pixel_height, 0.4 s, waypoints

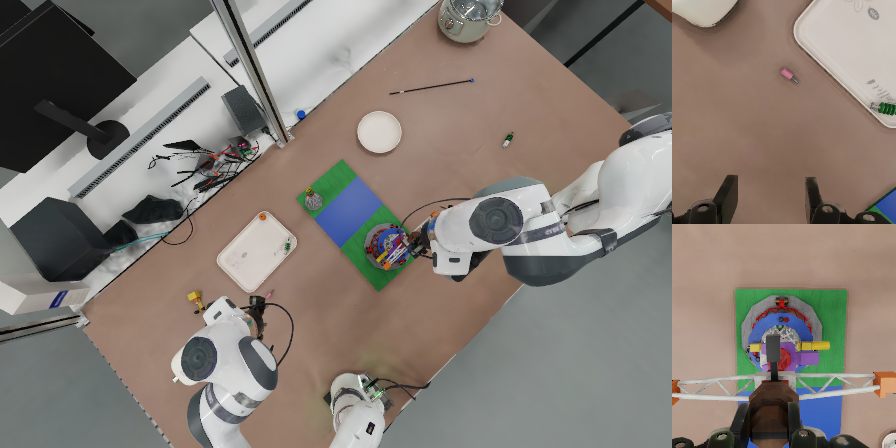R 224 739 63, -2 100 2, -72 -1 -69, 26. L -218 837 -157, 4 100 1, 0 -1 100, 45. Camera 1181, 0 99 14, 100 0 0

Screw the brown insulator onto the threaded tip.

R419239440499548501474 L264315343500500500501
